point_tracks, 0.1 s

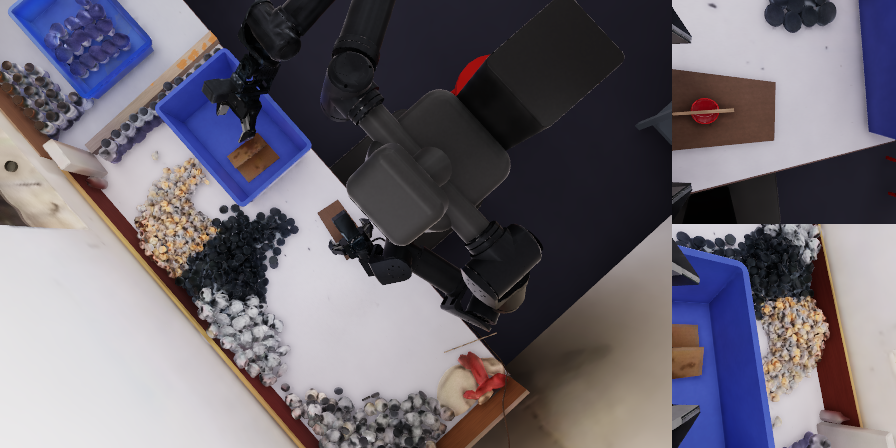R -284 -256 1178, -48 58 66, -61 -76 21, 95. L 32 22 1350, -27 -34 90, 82 -57 3, 104. Camera 1418, 0 -5 -100
0: (246.5, 95.4, 1.099)
1: (243.2, 144.9, 1.166)
2: (219.2, 114.5, 1.191)
10: (358.6, 246.0, 1.242)
11: (362.6, 219.7, 1.352)
12: (330.0, 242.5, 1.348)

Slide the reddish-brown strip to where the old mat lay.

done
